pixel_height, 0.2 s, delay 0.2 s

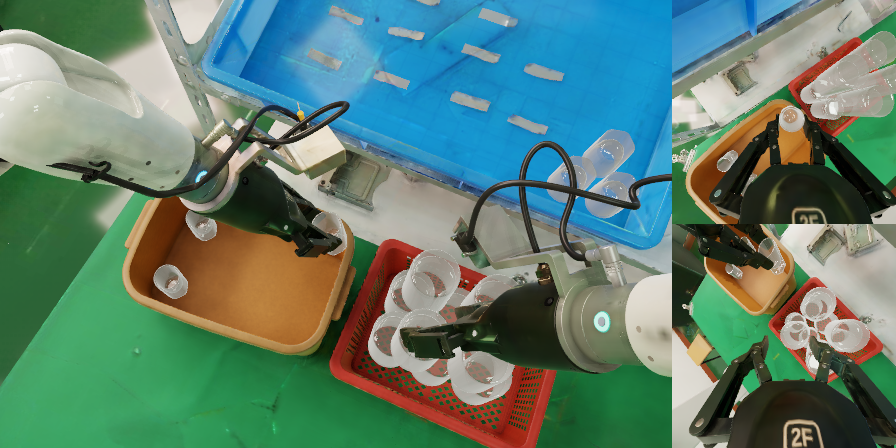R 111 638 137, -35 92 19, 89 26 39, 70. L -15 690 274, 45 88 12, 50 -14 -86, 40. Camera 886, 0 92 38, 100 0 0

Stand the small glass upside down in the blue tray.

R438325265509512533499 L331237230489497465460
